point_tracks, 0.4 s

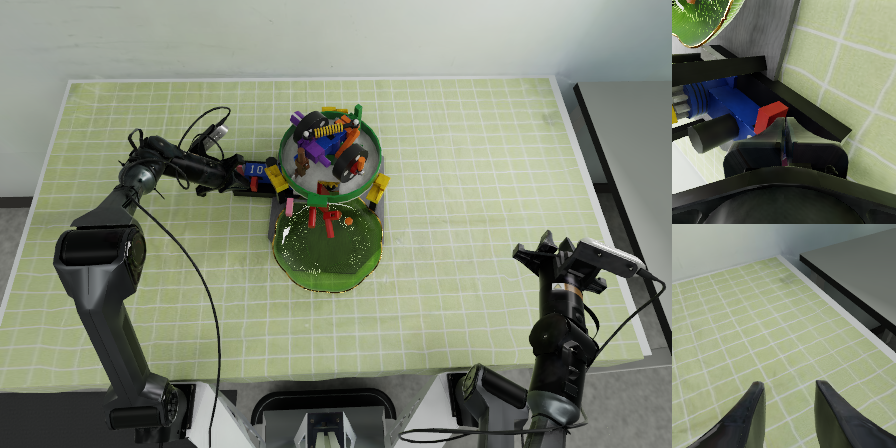R 385 31 698, 35 -57 74, 91 40 -13, 26. L -212 -94 921, 59 15 80, -75 46 47, 0. Camera 868, 3 -41 -91
0: (560.1, 288.9, 0.610)
1: (543.2, 236.2, 0.701)
2: (568.6, 246.7, 0.696)
10: (199.6, 170.0, 0.826)
11: (241.4, 185.4, 0.926)
12: (247.0, 181.0, 0.917)

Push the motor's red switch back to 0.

0: (560.3, 288.9, 0.610)
1: (543.0, 236.0, 0.701)
2: (569.0, 246.8, 0.696)
10: (205.1, 170.5, 0.826)
11: (246.5, 186.0, 0.926)
12: (252.1, 181.6, 0.917)
